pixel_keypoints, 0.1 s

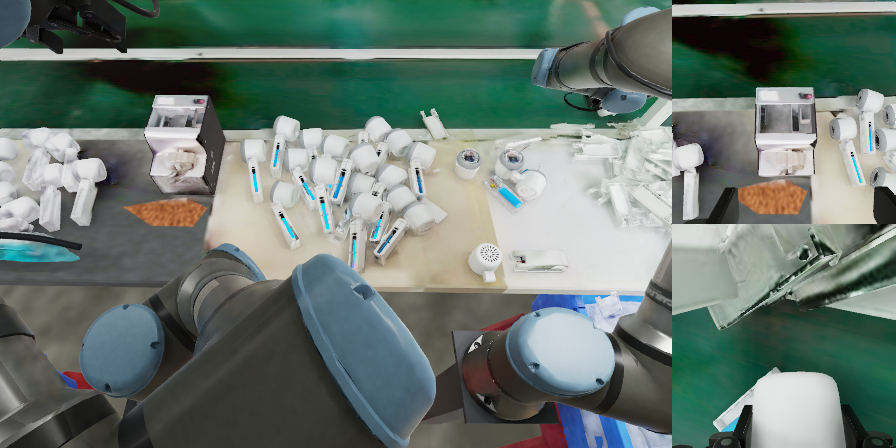R 736 -328 1036, 40 24 88, -90 30 33, 57. L -343 -250 540, 3 3 100, 100 0 -3, 88. Camera 753, 0 -51 -86

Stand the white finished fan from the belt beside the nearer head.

R781280499778315505762323493
